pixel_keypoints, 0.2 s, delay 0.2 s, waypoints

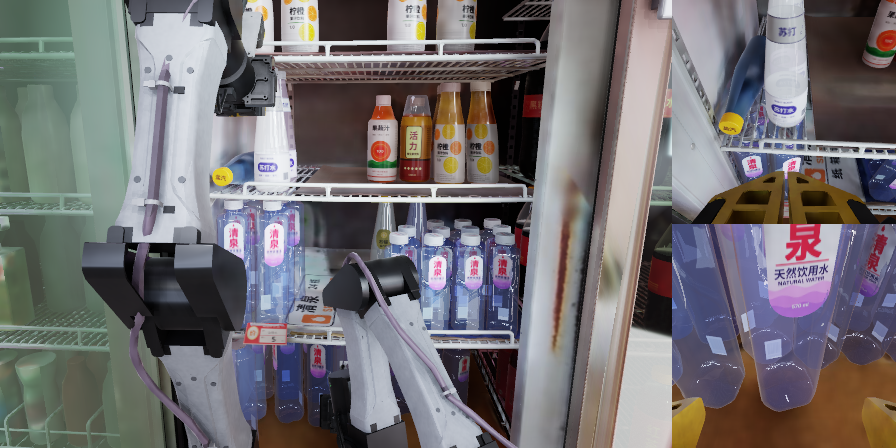R 41 354 922, 6 9 99, 100 0 -6, 81. L -119 -158 632, 3 14 99, 100 0 -3, 0. Camera 651, 0 -97 -22

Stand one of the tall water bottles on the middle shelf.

R519789525498759521543760522 L387260491420320493405320494
